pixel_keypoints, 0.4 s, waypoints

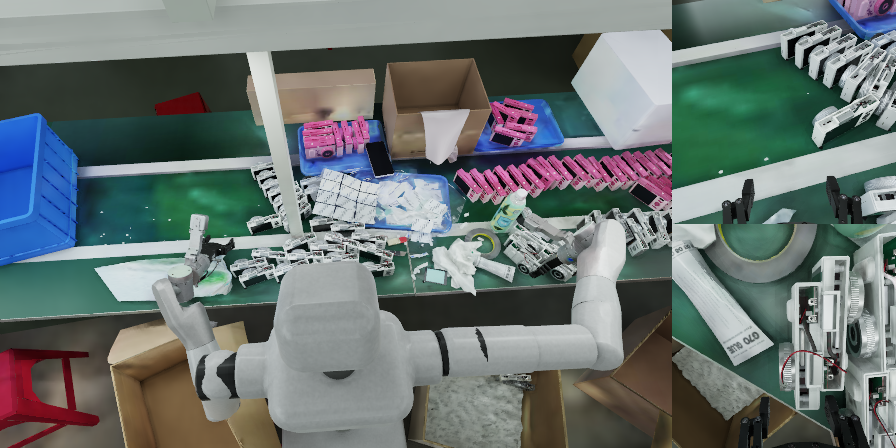R 645 141 1225, -8 38 92, 79 -54 29, 53. L -373 54 1238, 12 -41 91, 99 13 -7, 70. Camera 1216, -2 -49 -87

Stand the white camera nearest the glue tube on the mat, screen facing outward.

R718548518692576516704559513
